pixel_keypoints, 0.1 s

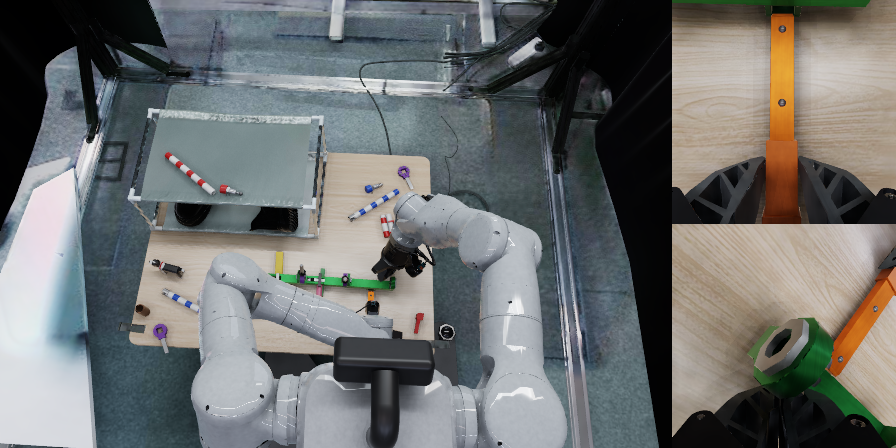R 122 143 1330, -26 66 70, -73 33 -59, 0. L 87 276 1278, 4 13 99, 100 5 -4, 20. Camera 1304, 0 -38 -92

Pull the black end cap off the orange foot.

R560537500549576502542582498 L535665503538659503529657503
